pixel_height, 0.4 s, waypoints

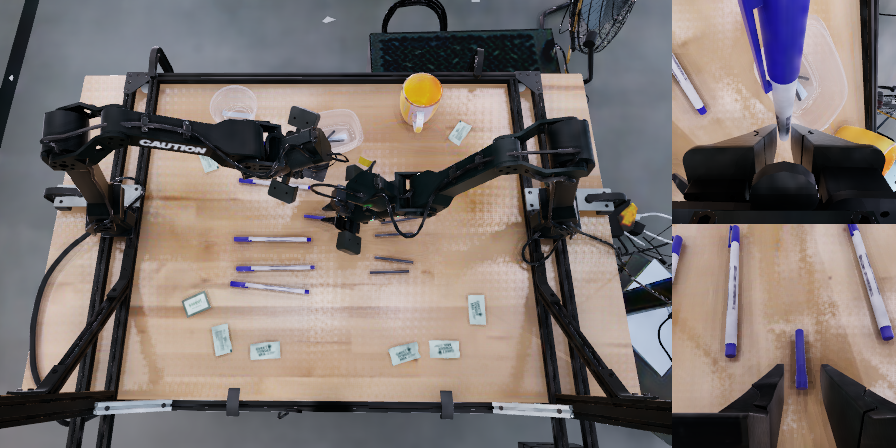R -26 939 327, -76 64 10, 13 0 99, 20. L -66 861 434, 31 80 50, 31 -59 75, 8. Camera 972, -1 95 31, 100 1 0

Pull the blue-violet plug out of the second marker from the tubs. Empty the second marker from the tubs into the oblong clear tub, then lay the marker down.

R327214033500500500501 L298186108448491451492
